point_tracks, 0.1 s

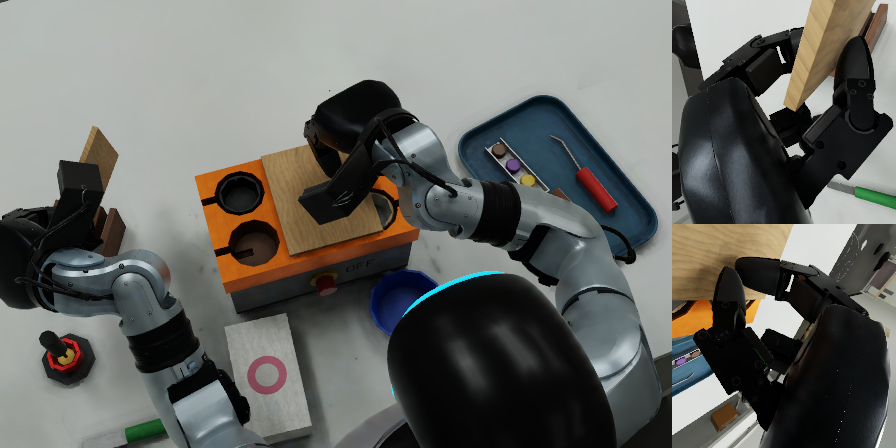R 8 -57 926, 2 43 90, -72 -62 31, 0, tips 14 85 126, 15 87 126, -36 41 63. L -279 -1 898, 27 -26 93, 94 29 -19, 7, tips 6 -82 126, 7 -91 126, -41 -45 60. Camera 950, 0 -43 -90
0: (341.8, 113.4, 0.817)
1: (349.3, 177.9, 0.922)
2: (336.3, 167.0, 0.929)
3: (0.014, 0.085, 0.126)
4: (0.015, 0.087, 0.126)
5: (-0.036, 0.041, 0.063)
10: (6.1, 256.4, 0.787)
11: (87.8, 226.6, 0.895)
12: (66.0, 219.5, 0.900)
13: (0.006, -0.082, 0.126)
14: (0.007, -0.091, 0.126)
15: (-0.041, -0.045, 0.060)

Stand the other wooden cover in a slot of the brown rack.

0: (341.7, 113.6, 0.818)
1: (349.4, 178.0, 0.923)
2: (336.5, 167.1, 0.929)
10: (-6.2, 254.2, 0.799)
11: (77.7, 231.2, 0.908)
12: (62.0, 229.5, 0.914)
14: (0.006, -0.092, 0.126)
